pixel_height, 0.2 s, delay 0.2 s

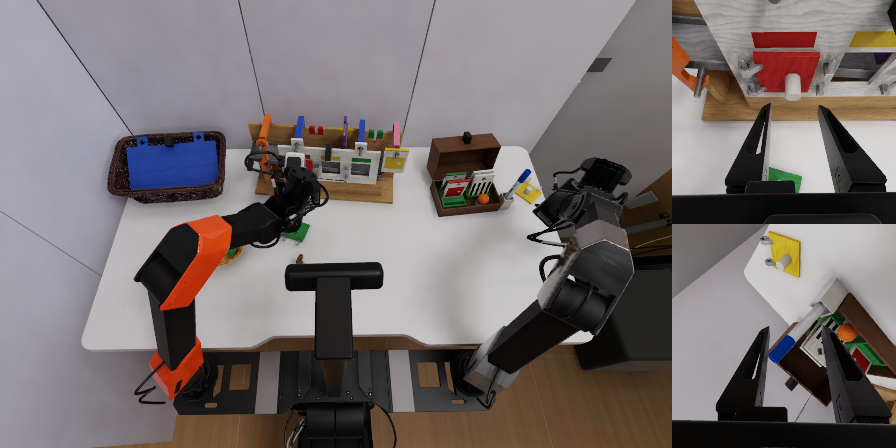R 507 716 482, 17 74 65, -66 57 -49, 42. L -83 714 536, 6 49 87, 100 0 -7, 38. Camera 855, 0 87 50, 100 0 0

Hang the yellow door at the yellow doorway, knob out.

R549201104492539540499 L302180141500500500501
